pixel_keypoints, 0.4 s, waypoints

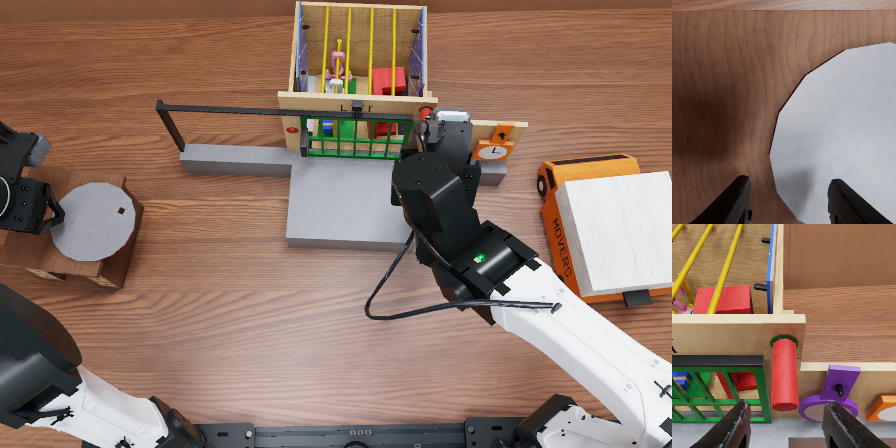R 123 -105 751, 5 -70 71, 100 4 -3, 37. L -405 -15 792, 18 16 97, 97 11 -20, 35. Camera 893, 0 -33 -94

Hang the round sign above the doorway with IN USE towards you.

R600473500569379500617382500 L178497444240515467194498444
